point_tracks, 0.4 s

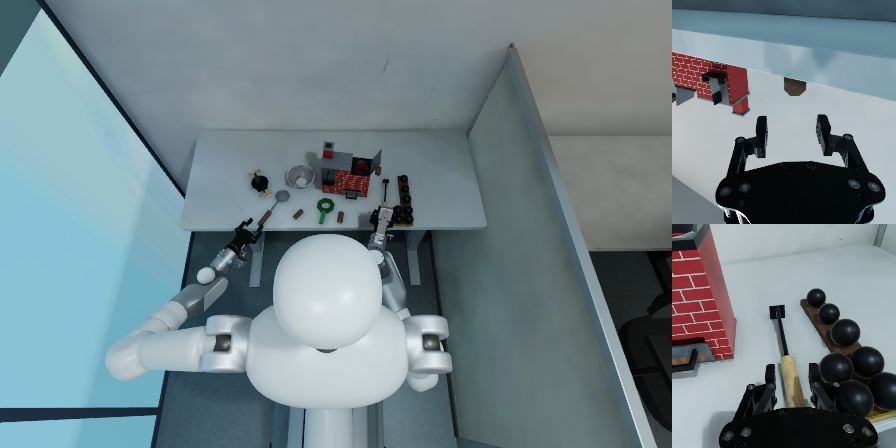R 181 -49 1340, 23 -72 66, 97 22 -10, 31. L -303 4 1326, 51 -72 46, -86 -45 25, 43. Camera 1228, 1 -46 -89
0: (379.2, 234.5, 1.261)
1: (377.4, 209.7, 1.342)
2: (390.7, 212.6, 1.337)
10: (234.2, 249.2, 1.271)
11: (248.2, 221.2, 1.334)
12: (261.8, 228.8, 1.318)

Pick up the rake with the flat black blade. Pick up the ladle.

0: (379.0, 234.7, 1.262)
1: (377.2, 209.9, 1.344)
2: (390.3, 212.8, 1.339)
10: (233.7, 249.0, 1.271)
11: (247.7, 220.8, 1.333)
12: (261.1, 228.5, 1.319)
